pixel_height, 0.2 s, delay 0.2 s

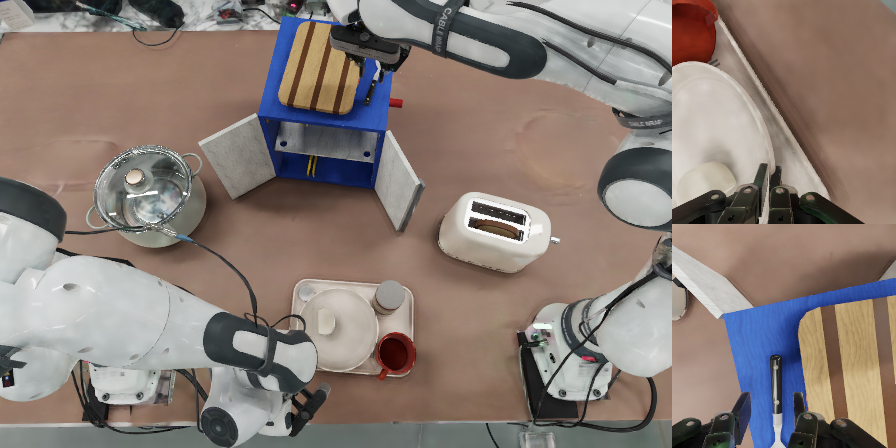R 72 671 586, 0 100 0, -95 0 32, 36. L -65 995 31, 35 88 32, -57 47 -68, 4. Camera 1036, 0 94 35, 100 0 0

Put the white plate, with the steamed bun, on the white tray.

R372073365500500500499 L308357043500500500497
